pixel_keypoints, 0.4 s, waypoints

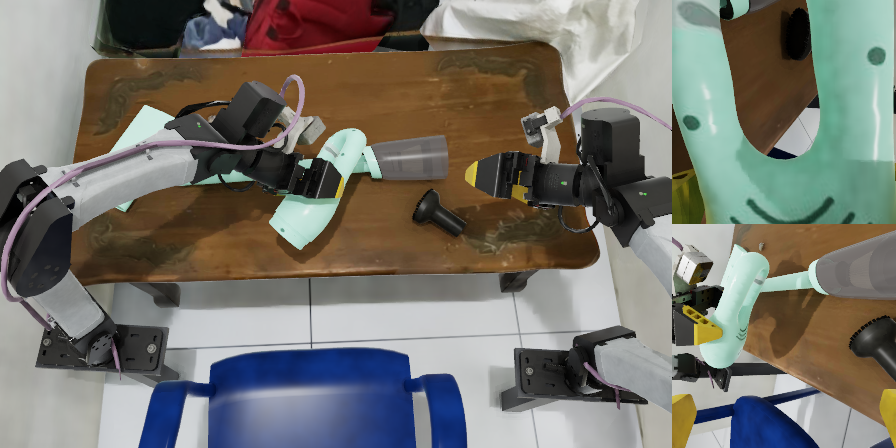R 225 -67 885, -77 -11 63, 62 5 78, 94. L -26 -55 961, 74 32 59, 60 7 -80, 90. Camera 1015, 0 -38 -92

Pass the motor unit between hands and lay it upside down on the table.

R684448546595426492608435513 L418392506499404494482419469
